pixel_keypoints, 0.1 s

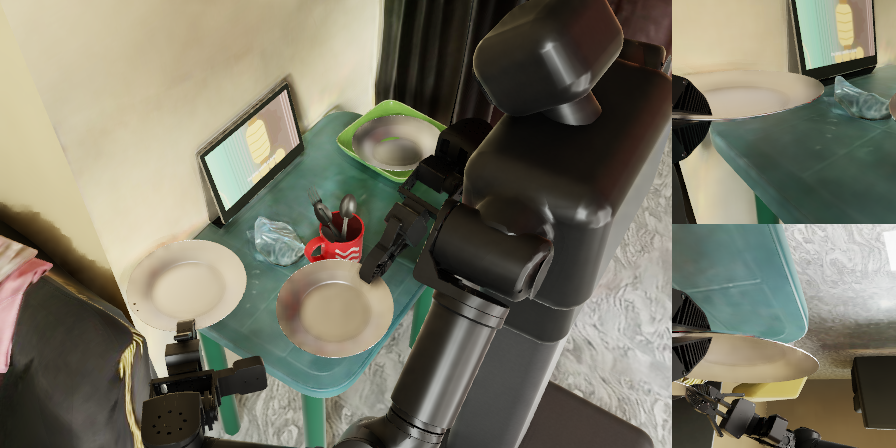R 59 95 1339, -61 78 -13, -29 -37 -88, 4. L -259 180 1264, -17 -41 90, 8 90 43, 2. Camera 1138, 0 -66 -75

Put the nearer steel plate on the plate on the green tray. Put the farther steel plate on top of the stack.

R573482477535561471532555475 L354712480355653480353641481
